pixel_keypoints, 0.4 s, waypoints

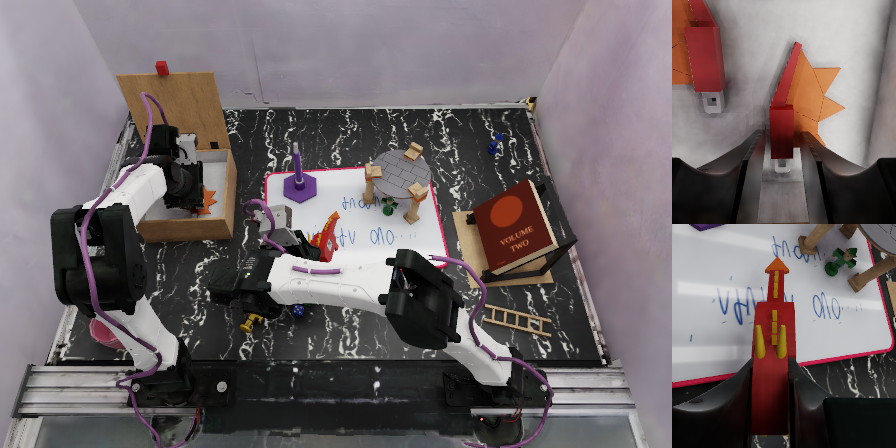R -50 53 886, 26 -56 78, 91 -14 -40, 20. L -325 -48 1024, -2 3 100, 100 -6 2, 28. Camera 930, 1 -51 -86

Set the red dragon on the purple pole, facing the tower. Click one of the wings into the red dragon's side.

R454600494470538490479537499 L342434508371464502346466501
